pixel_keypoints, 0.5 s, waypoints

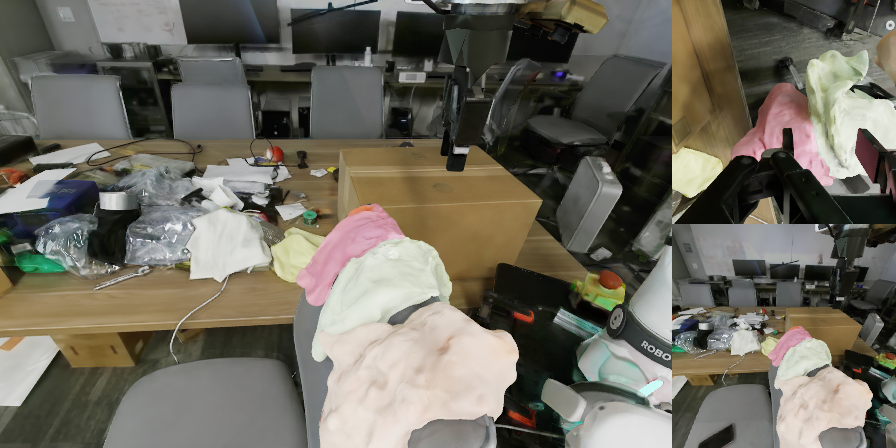R 157 -92 444, 2 83 56, -12 56 -82, 50. Camera 665, 3 -82 -58

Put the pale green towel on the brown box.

R600375403573490425589537426
